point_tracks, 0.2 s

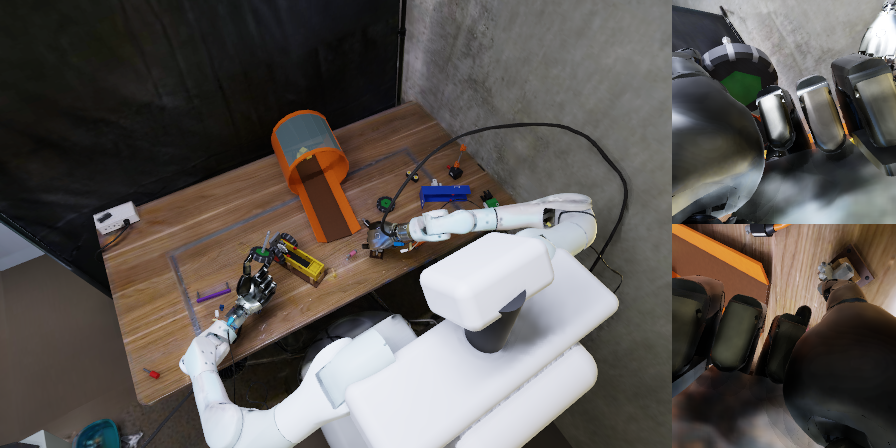R 143 73 1358, 1 38 93, 98 16 -7, 20, tips 37 -142 242, 38 -171 241, 32 -137 143, 51 -142 133, 63 -143 118. L -216 97 1165, 34 -87 -35, 66 -5 75, 70, tips -50 127 237, -52 210 237, -17 148 143, 1 156 132, 19 160 122. Camera 1249, 0 -55 -83
0: (381.0, 232.7, 1.247)
1: (371.7, 244.2, 1.360)
2: (383.4, 246.2, 1.357)
3: (0.037, -0.142, 0.242)
4: (0.038, -0.171, 0.241)
5: (0.032, -0.137, 0.143)
6: (0.051, -0.142, 0.133)
7: (0.063, -0.143, 0.118)
10: (251.9, 290.3, 1.207)
11: (274.4, 255.4, 1.198)
12: (250.0, 258.9, 1.131)
13: (-0.050, 0.127, 0.237)
14: (-0.052, 0.210, 0.237)
15: (-0.017, 0.148, 0.143)
16: (0.001, 0.156, 0.132)
17: (0.019, 0.160, 0.122)

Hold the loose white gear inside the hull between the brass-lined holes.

0: (380.9, 234.8, 1.261)
1: (372.0, 246.3, 1.373)
2: (383.3, 248.2, 1.370)
10: (251.9, 290.3, 1.207)
11: (268.9, 256.2, 1.182)
12: (256.1, 258.0, 1.147)
